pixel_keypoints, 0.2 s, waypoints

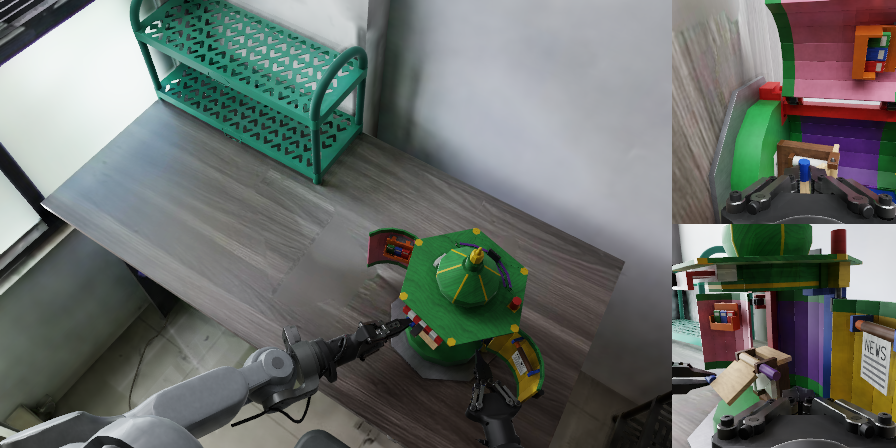R 257 237 991, -10 -77 63, 99 -9 5, 1. L 139 189 1043, 88 -28 37, 14 -61 -78, 10. Camera 1073, 0 -52 -86

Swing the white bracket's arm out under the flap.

R659791500633694500647692500 L515681484571642489569650481
